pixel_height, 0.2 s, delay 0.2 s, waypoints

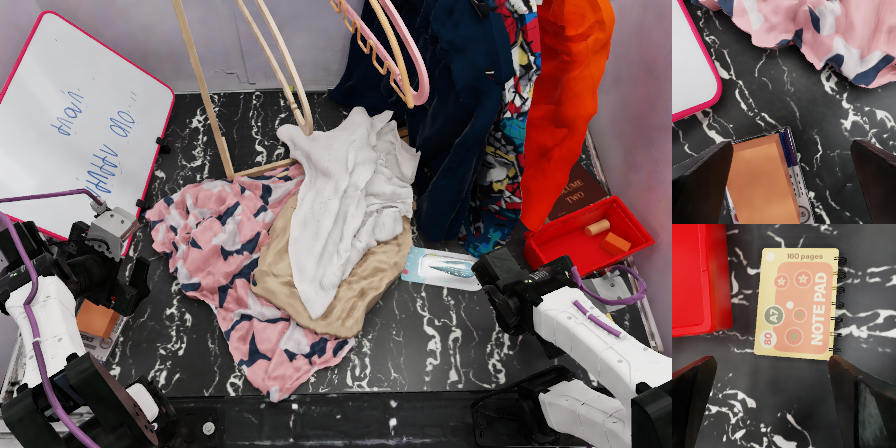R 367 888 349, 75 57 33, 30 14 -94, 86. L -375 857 404, 29 72 63, 87 7 -49, 90. Camera 957, -1 86 51, 100 1 0

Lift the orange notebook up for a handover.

R560316058501503497501 L124277099500500500501
